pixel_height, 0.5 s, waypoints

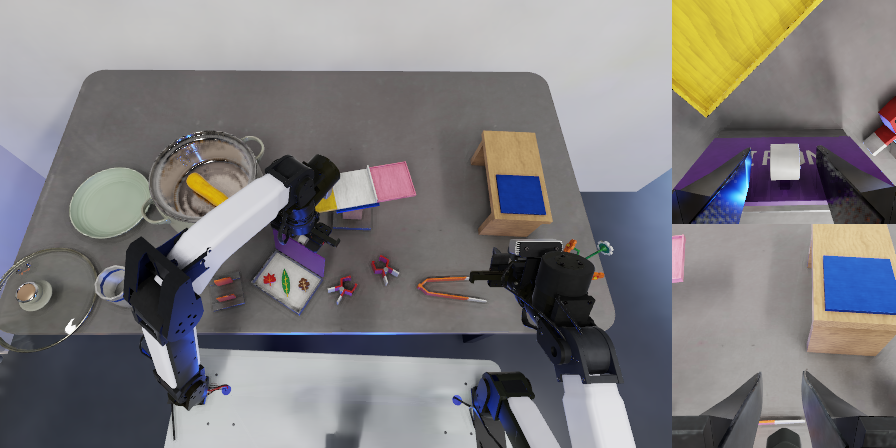R 306 654 239, 0 64 77, 100 0 0, 24. L -70 751 301, -1 100 -2, 85 0 -53, 40. Camera 855, 0 91 41, 100 0 0

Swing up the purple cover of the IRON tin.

R503252202500500500501 L301237130498500501501
